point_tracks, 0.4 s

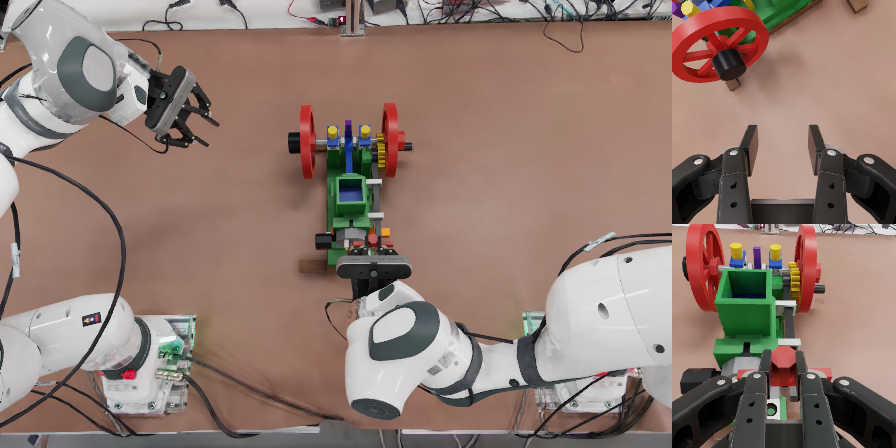R 76 40 826, 7 -61 79, 100 0 -9, 20. L -275 -195 861, 45 30 84, -46 89 -7, 43. Camera 1042, -3 -33 -94
0: (373.6, 286.7, 0.731)
1: (363.4, 243.5, 0.827)
2: (383.1, 243.5, 0.824)
10: (161.8, 101.6, 0.760)
11: (200.3, 145.6, 0.859)
12: (214.4, 119.8, 0.864)

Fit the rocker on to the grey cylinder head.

0: (371.4, 292.6, 0.757)
1: (363.3, 249.0, 0.850)
2: (372.8, 248.9, 0.849)
10: (161.7, 101.5, 0.760)
11: (200.2, 145.5, 0.859)
12: (214.4, 119.8, 0.864)
